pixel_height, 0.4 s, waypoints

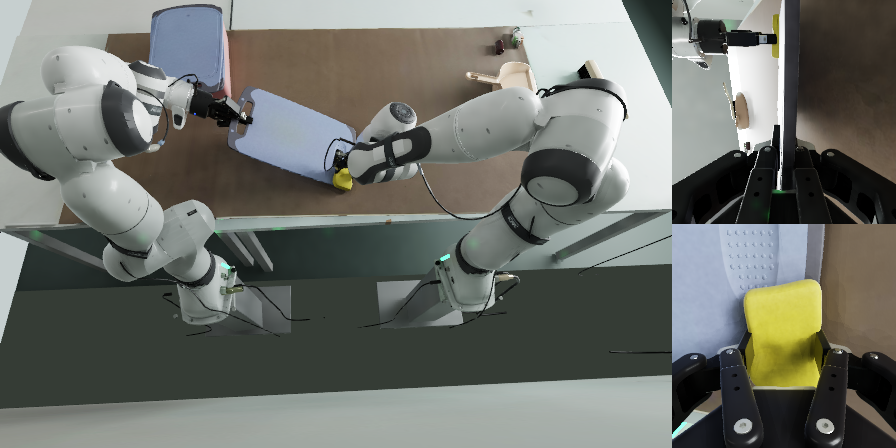R 38 1012 564, -37 93 5, 91 37 -16, 51. L -256 905 683, 91 40 -11, -40 91 4, 9. Camera 1041, 1 93 36, 100 -1 0

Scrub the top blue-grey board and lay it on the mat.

R352168048499499500460 L247119143500500500491
